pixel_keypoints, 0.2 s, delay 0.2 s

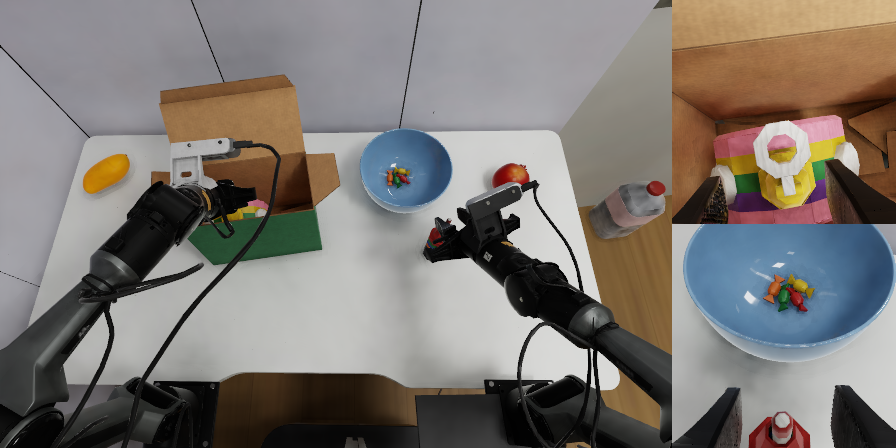R 208 -8 744, -27 -43 86, 93 -35 12, 41. L -212 -49 715, -4 -16 99, 99 -14 2, 46. Camera 862, -4 -41 -91

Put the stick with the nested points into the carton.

R654542500609496503619491497 L358470500400453500359461500
